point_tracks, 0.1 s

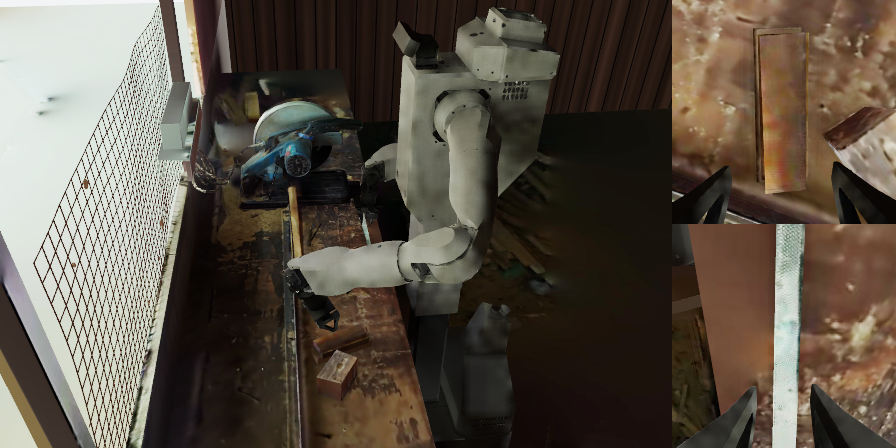R 114 -11 2316, -4 81 58, -99 3 -11, 33. L -21 273 1733, 34 67 66, 42 51 -75, 62. Camera 1337, 0 -83 -56
0: (368.5, 194.3, 2.246)
1: (373.3, 220.9, 2.319)
2: (359.3, 221.4, 2.313)
10: (312.8, 295.8, 1.654)
11: (334.7, 330.6, 1.702)
12: (322.6, 312.3, 1.764)

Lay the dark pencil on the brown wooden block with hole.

0: (371.1, 185.5, 2.228)
1: (373.4, 213.0, 2.301)
2: (359.2, 212.5, 2.292)
10: (312.7, 295.8, 1.654)
11: (334.8, 330.8, 1.702)
12: (322.4, 312.1, 1.764)
